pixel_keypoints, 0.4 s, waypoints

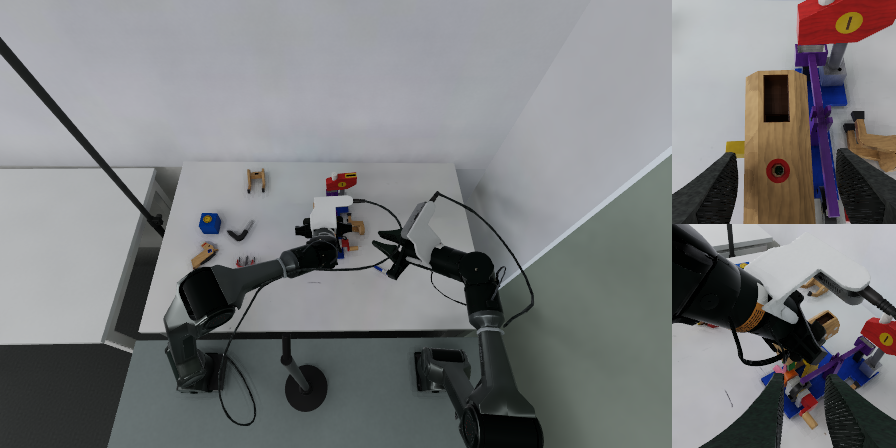R 102 37 777, -74 -24 63, 53 -78 34, 26. L -36 -6 953, -6 -29 95, 100 -6 4, 58. Camera 980, 1 -50 -87

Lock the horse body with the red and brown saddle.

R591507534540502531549485534 L480530453496505460463508458
